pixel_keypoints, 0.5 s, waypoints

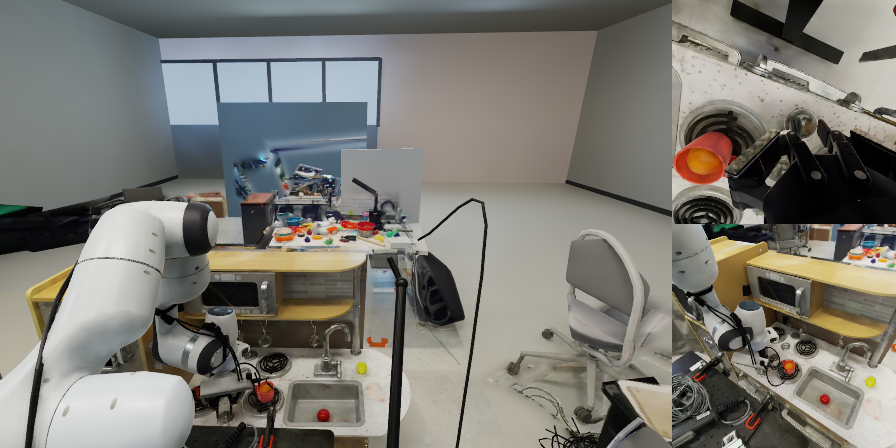R -339 570 1007, -6 96 27, -94 3 -34, 34. Camera 884, 0 -95 -30

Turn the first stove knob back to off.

R389731508399777507383782510
